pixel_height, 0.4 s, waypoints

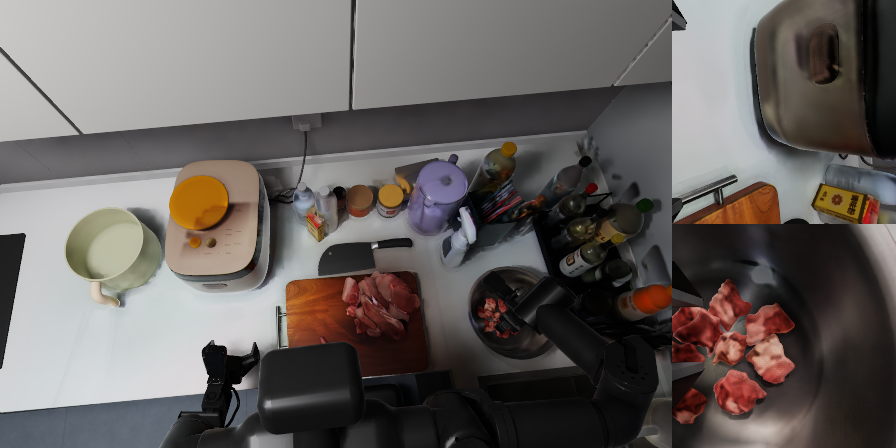R 470 1290 220, 2 100 -2, 74 0 67, 42. L -292 1231 162, 3 57 82, 100 1 -5, 107. Camera 1342, -1 93 38, 100 1 0

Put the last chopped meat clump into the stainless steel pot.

R507313139502501502501
